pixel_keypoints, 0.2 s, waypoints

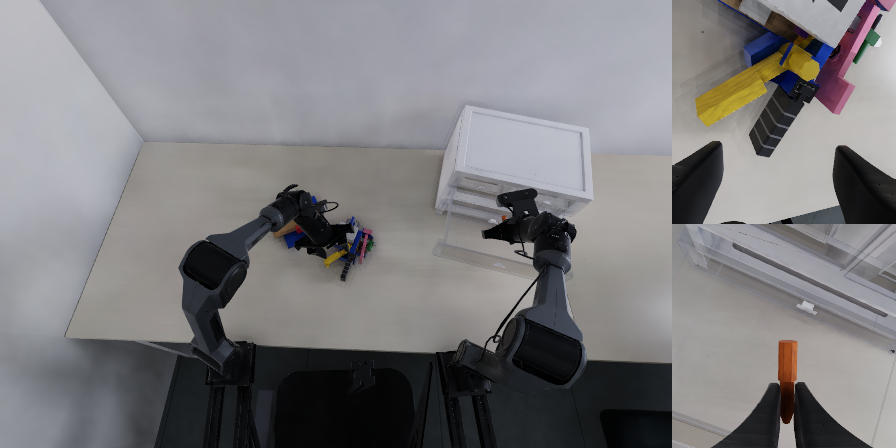R 436 11 880, 11 -1 99, 98 -15 -11, 7. L -3 72 952, 41 55 73, 91 -30 -29, 61. Camera 992, -1 -46 -89

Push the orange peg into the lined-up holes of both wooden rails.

R678497513655491510662488511 L475502494510528491488543490
